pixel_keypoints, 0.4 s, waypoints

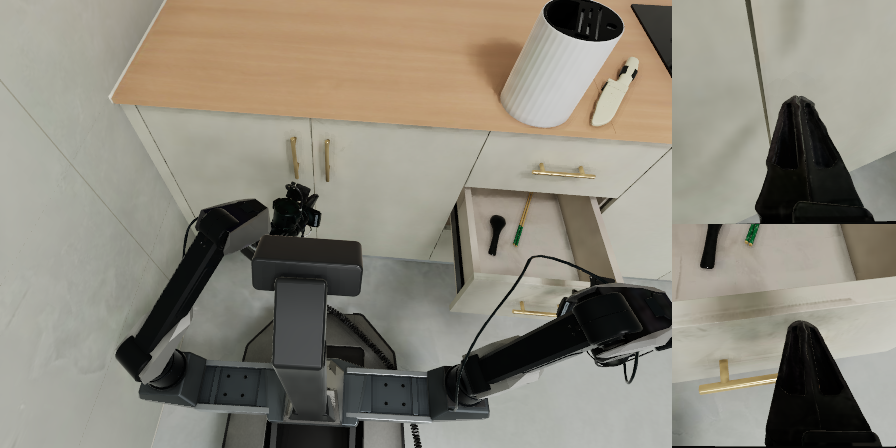R 540 157 881, 22 -39 89, 97 19 -16, 0. L -59 -72 1074, 43 -57 70, 89 39 -23, 0. Camera 797, 2 -53 -85

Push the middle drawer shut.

R746668567723616557732618559 L457498500
